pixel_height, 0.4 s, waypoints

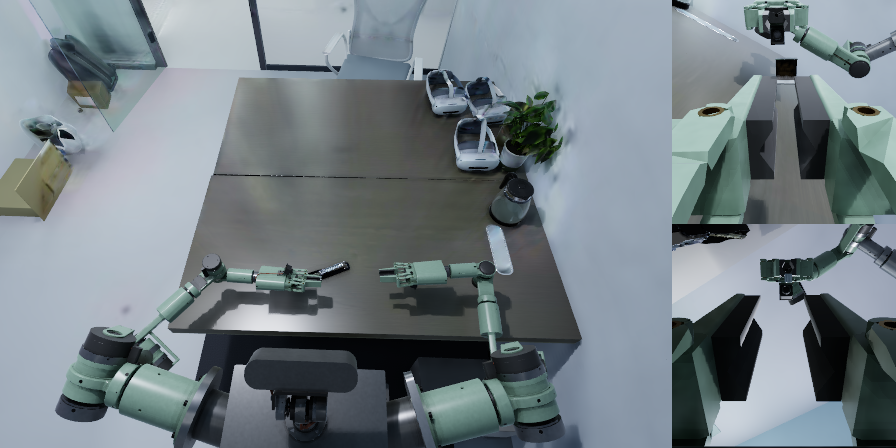R 166 1110 547, -99 10 -2, -3 -49 -87, 21. L -55 1133 535, 100 2 -7, -5 -48 -88, 9. Camera 1249, 1 83 56, 100 -1 0

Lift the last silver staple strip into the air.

R383276139500500500501 L315280111497497499496
